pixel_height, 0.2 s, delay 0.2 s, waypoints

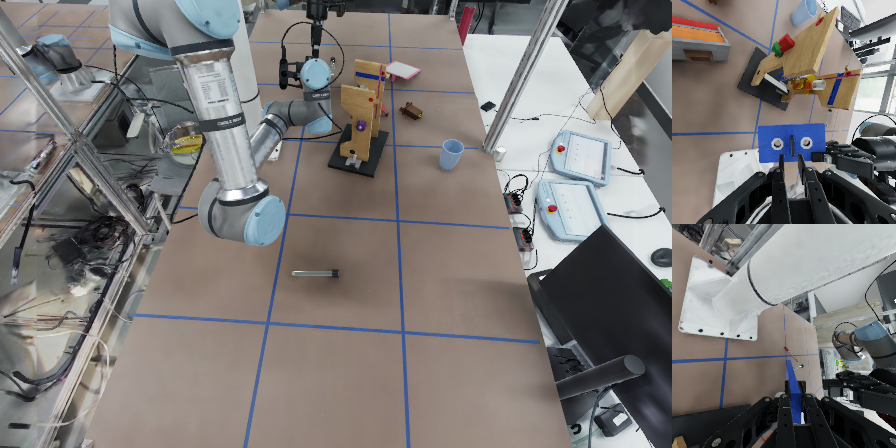R -100 696 1110, -16 56 81, 7 -82 57, 15. L -73 667 1216, -6 81 -59, 15 -57 -81, 23. Camera 1008, 0 82 58, 100 0 0

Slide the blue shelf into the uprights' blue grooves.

R306078311500500500485 L315055340500500500500
